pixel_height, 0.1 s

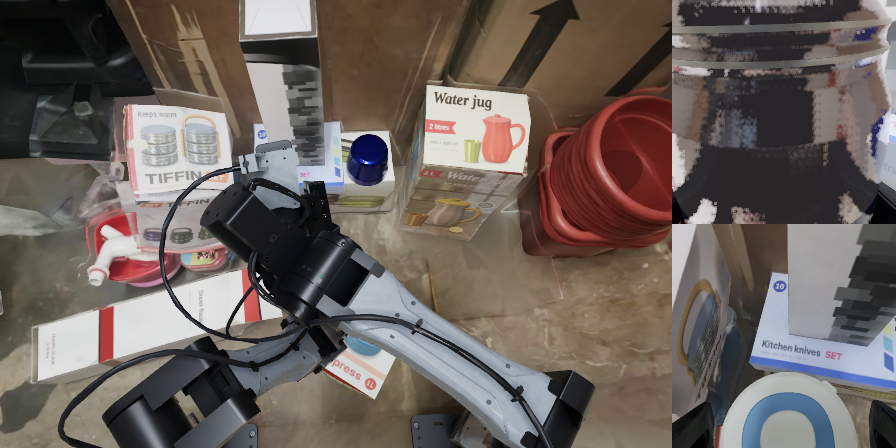R -79 580 260, -17 63 76, 97 -1 23, 76. L -76 688 255, -57 1 82, 82 1 57, 73. Camera 870, 0 94 35, 100 0 0

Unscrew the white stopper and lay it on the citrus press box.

R278195289500500500496 L287225182500500500487
